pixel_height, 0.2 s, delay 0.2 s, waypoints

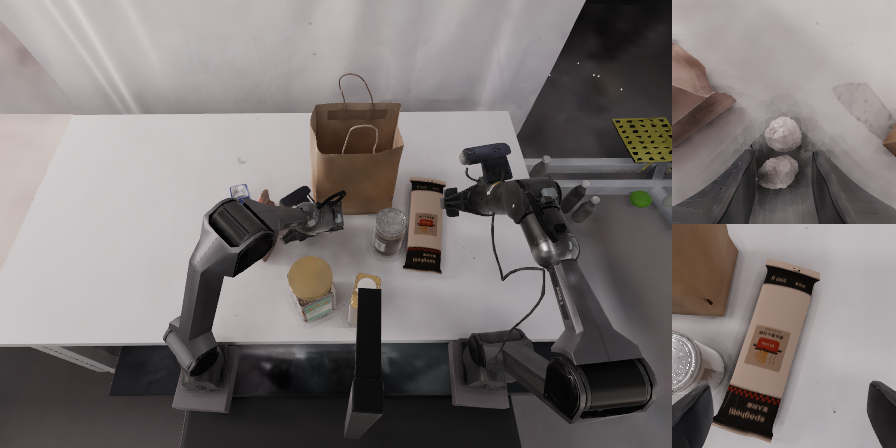R 265 661 451, -8 83 55, 99 0 14, 86. L -92 886 521, -36 84 40, 79 4 62, 29. Camera 900, 0 86 51, 100 0 0

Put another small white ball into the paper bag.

R469199238500500500499 L301228005498500499490
